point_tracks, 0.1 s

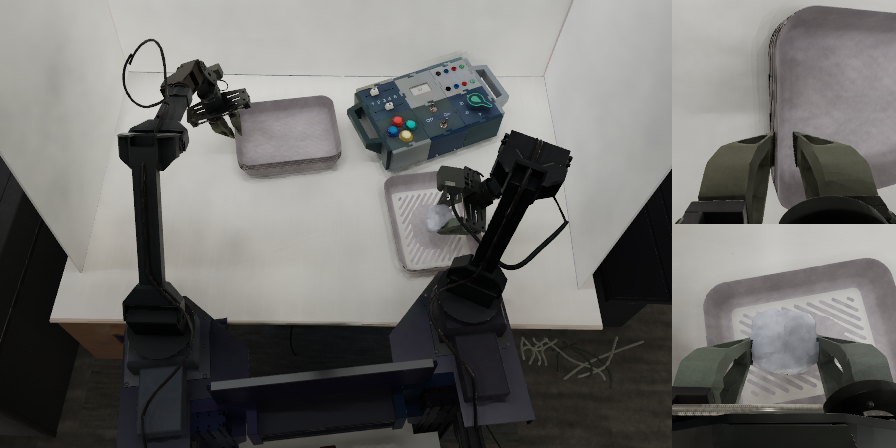R 235 -11 1329, -55 40 73, 5 -86 51, 55. L -245 -223 1462, 29 48 83, 95 -27 -18, 14. Camera 1233, 0 -50 -86
0: (481.1, 195.2, 1.242)
1: (442.4, 233.5, 1.310)
2: (440.9, 204.8, 1.348)
10: (213.0, 100.9, 1.362)
11: (242.1, 130.6, 1.459)
12: (229.2, 134.8, 1.465)

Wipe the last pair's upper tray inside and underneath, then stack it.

0: (481.1, 195.2, 1.242)
1: (442.1, 228.6, 1.316)
2: (441.1, 209.6, 1.342)
10: (209.4, 94.4, 1.347)
11: (236.4, 124.3, 1.447)
12: (228.9, 126.8, 1.450)
